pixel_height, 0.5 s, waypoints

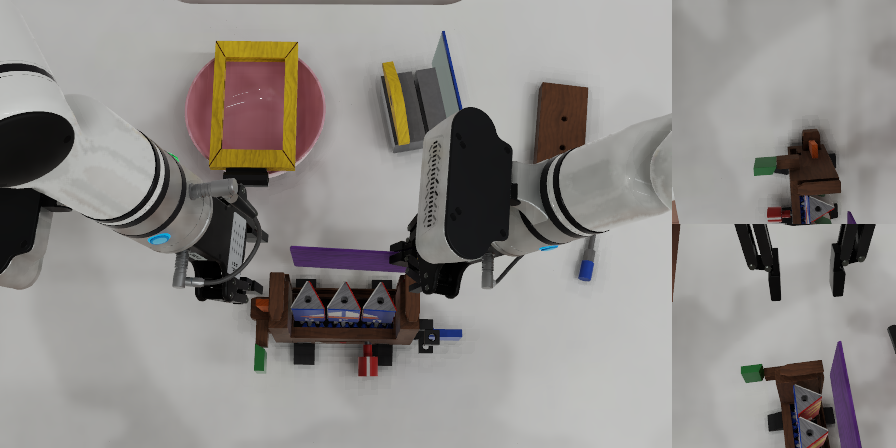R 58 743 179, -48 88 2, 7 1 100, 2. L -70 697 163, 28 96 -2, 8 0 100, 36. Camera 950, 0 96 27, 100 0 0

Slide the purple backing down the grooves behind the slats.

R397259205501495502498 L248260253500500501499
